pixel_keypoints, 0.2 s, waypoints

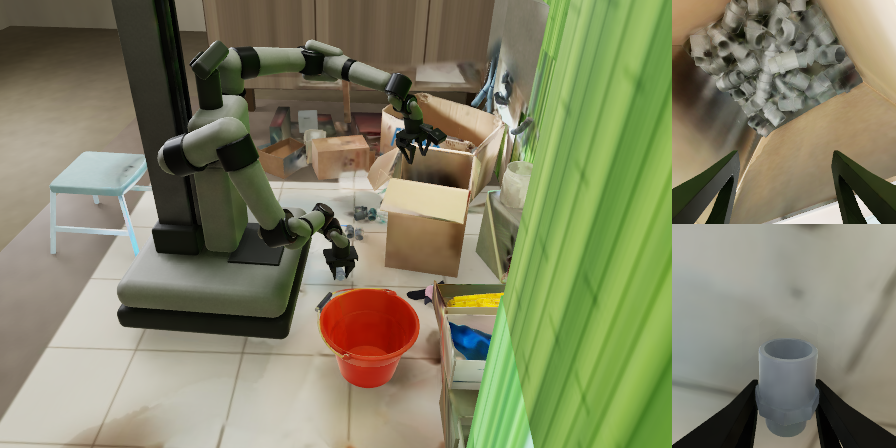R 14 167 1783, -1 83 56, 98 -11 18, 35. L 250 -210 1709, 16 82 56, -74 47 -48, 59. Camera 1165, 0 -83 -56

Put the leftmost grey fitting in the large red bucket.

R505531500501576502507575499 L576340496572399498587386495
